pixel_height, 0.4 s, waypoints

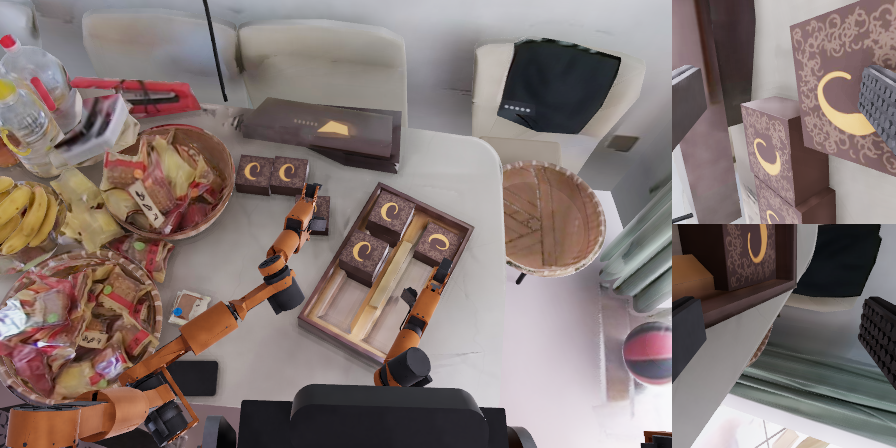R 249 1240 506, 43 42 80, 22 -91 36, 71. L -26 1280 704, 23 60 76, -16 80 -58, 72. Camera 1364, 2 89 45, 100 -2 0

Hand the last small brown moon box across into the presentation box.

R442274124501500501501 L304206081500489500501
